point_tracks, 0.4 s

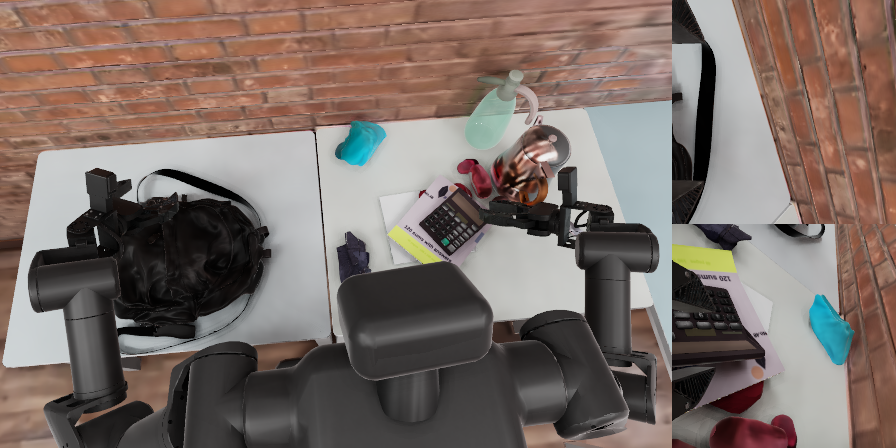R 380 -37 1068, -71 -18 68, 69 -37 62, 50. L -408 -85 983, 22 -53 82, 96 27 -8, 108. Camera 1102, 0 -35 -94
0: (538.4, 217.3, 0.987)
1: (482.0, 214.1, 1.046)
2: (495.1, 204.3, 1.090)
10: (125.2, 213.5, 0.884)
11: (183.8, 194.1, 0.977)
12: (132.2, 179.4, 0.988)

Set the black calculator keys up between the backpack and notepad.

0: (527.4, 218.0, 1.016)
1: (473.1, 215.0, 1.076)
2: (486.3, 205.5, 1.120)
